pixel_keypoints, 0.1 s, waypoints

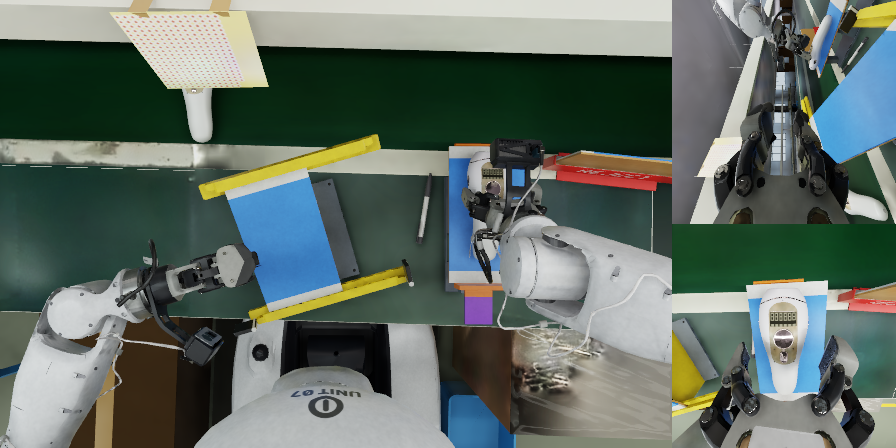R 271 -53 809, 3 -46 89, 100 4 -1, 102. L -129 55 701, 96 -28 0, 1 3 100, 26. Camera 962, -1 -3 -100

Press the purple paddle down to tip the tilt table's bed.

R706539483636485477706500502 L337590499417554502410558496
